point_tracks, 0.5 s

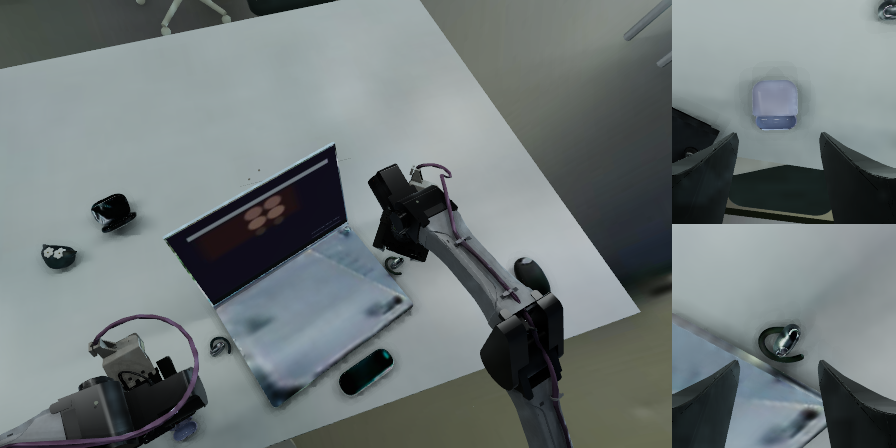R 135 55 917, 11 15 98, 94 31 -15, 58. L -290 323 733, -18 16 97, 86 -46 23, 61. Camera 895, 1 -47 -88
0: (401.0, 244.1, 0.799)
1: (381.3, 244.0, 0.923)
2: (416.3, 255.8, 0.911)
10: (150.0, 434.6, 0.616)
11: (189.5, 399.2, 0.742)
12: (144.4, 425.6, 0.723)

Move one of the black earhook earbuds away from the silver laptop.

0: (400.5, 250.6, 0.821)
1: (381.2, 249.7, 0.944)
2: (415.2, 260.9, 0.933)
10: (150.2, 434.5, 0.616)
11: (189.7, 399.1, 0.742)
12: (144.3, 425.8, 0.723)
